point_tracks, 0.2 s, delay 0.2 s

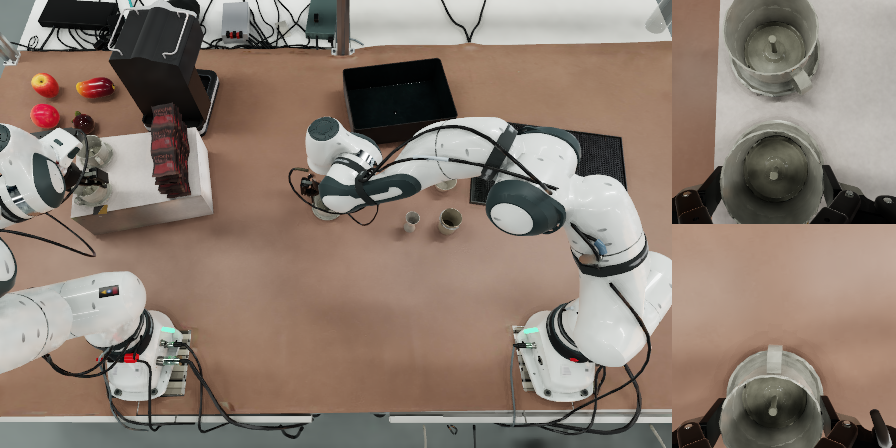R -25 -66 1284, 1 40 92, 99 14 -7, 79. L -654 -97 1168, -3 16 99, 99 -15 6, 81. Camera 1187, -1 -40 -92
0: (326.3, 181.1, 1.174)
1: (310.7, 199.1, 1.288)
2: (344.3, 203.7, 1.281)
10: (63.2, 174.9, 1.050)
11: (108.7, 184.5, 1.171)
12: (70.0, 190.2, 1.165)

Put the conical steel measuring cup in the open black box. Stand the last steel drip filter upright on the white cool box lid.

0: (326.0, 180.0, 1.167)
1: (309.0, 198.0, 1.281)
2: (346.3, 202.9, 1.272)
10: (57.7, 170.3, 1.030)
11: (106.7, 180.3, 1.151)
12: (64.1, 186.4, 1.146)
